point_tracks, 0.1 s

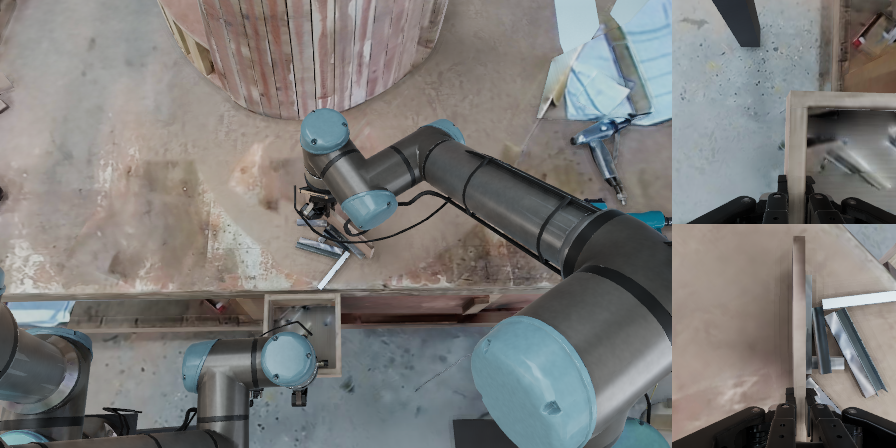R -18 -31 1027, 0 37 93, -70 66 -27, 10. L -69 302 982, 0 35 94, -2 -94 35, 14. Camera 1003, 0 -37 -93
0: (326.7, 184.6, 0.915)
1: (332.4, 205.1, 1.031)
2: (322.6, 214.2, 1.023)
10: (297.7, 368.1, 0.870)
11: (302.3, 363.9, 0.988)
12: (302.1, 381.2, 0.976)

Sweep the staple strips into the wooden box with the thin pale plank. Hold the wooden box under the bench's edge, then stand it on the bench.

0: (313.5, 196.7, 0.905)
1: (319.1, 217.3, 1.019)
2: (312.3, 223.6, 1.014)
10: (297.6, 368.2, 0.870)
11: (302.1, 367.4, 0.986)
12: (302.0, 377.9, 0.978)
